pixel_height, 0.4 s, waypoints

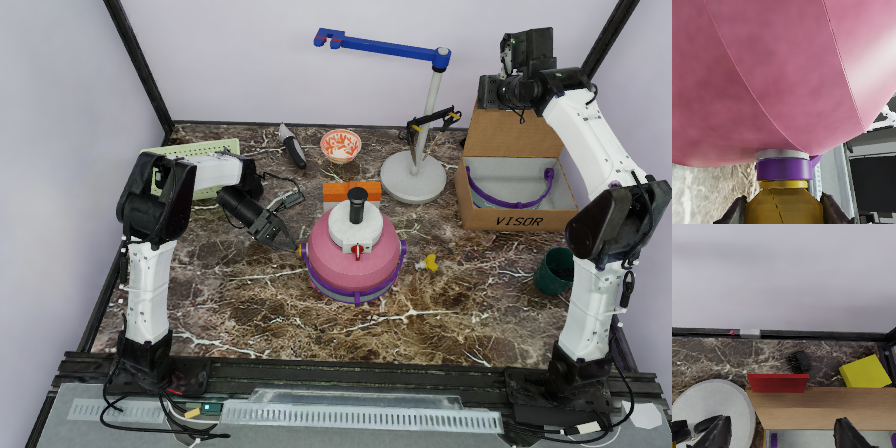R 358 584 750, 3 64 77, 100 -1 -3, 62. L -95 767 460, 78 32 -54, 2 -87 -49, 41. Camera 863, 0 83 56, 100 0 0

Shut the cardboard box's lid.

R497084301507500500501 L292248096500500500489
